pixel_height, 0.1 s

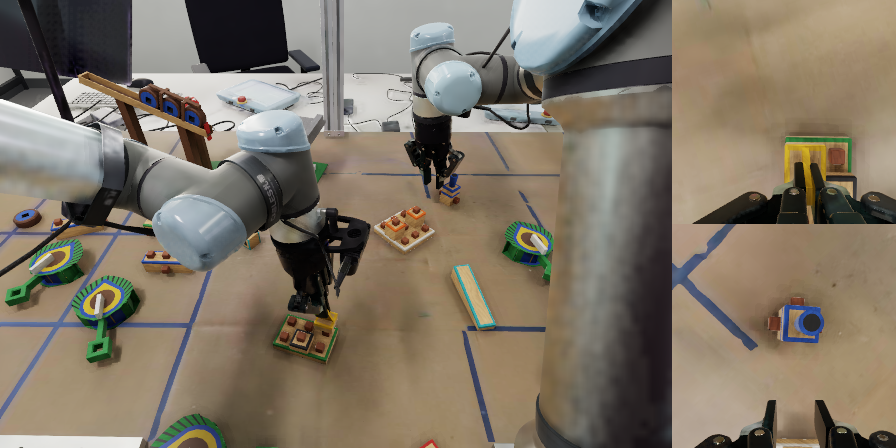R 218 499 702, 17 98 -1, 69 -13 -71, 30. L -26 508 361, 16 99 -6, -30 -1 -95, 6. Camera 587, 0 67 75, 100 1 0

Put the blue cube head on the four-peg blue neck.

R450172094522521497501 L322310079500500500494
